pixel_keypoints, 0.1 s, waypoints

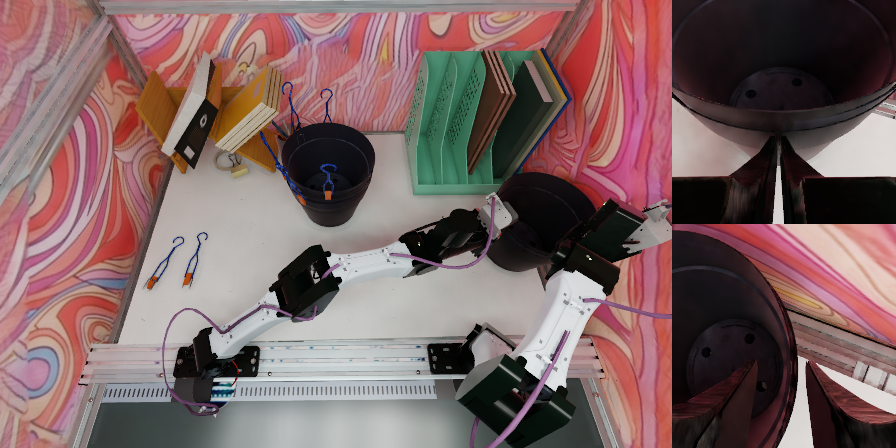R 543 47 701, 76 -12 64, 38 87 -30, 34. L 388 21 778, 92 -26 28, 37 80 -47, 3. Camera 849, -1 -50 -86

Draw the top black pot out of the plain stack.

R731549508742520503756549506 L620536508661520515657512511
